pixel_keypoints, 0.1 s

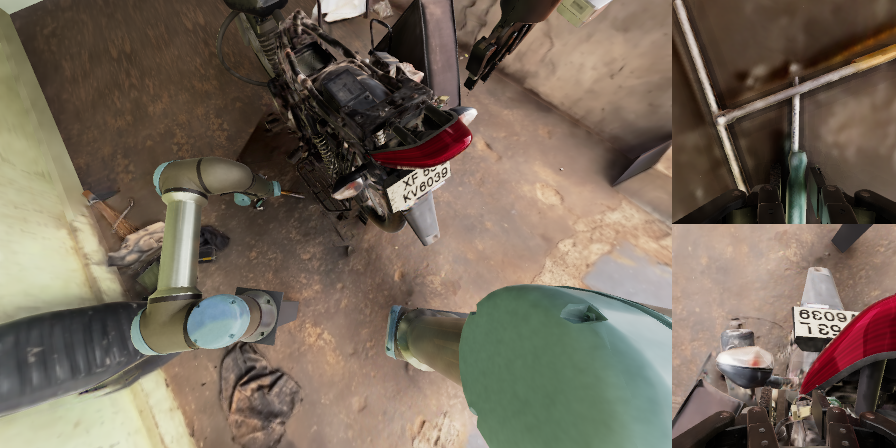R 288 -297 442, 2 28 96, -80 58 -15, 37. L -461 -157 1360, 5 33 94, 82 53 -23, 26. Camera 1220, -5 -33 -94

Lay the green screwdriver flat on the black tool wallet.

R658163548630264535612286529 L419449501428463503426461498
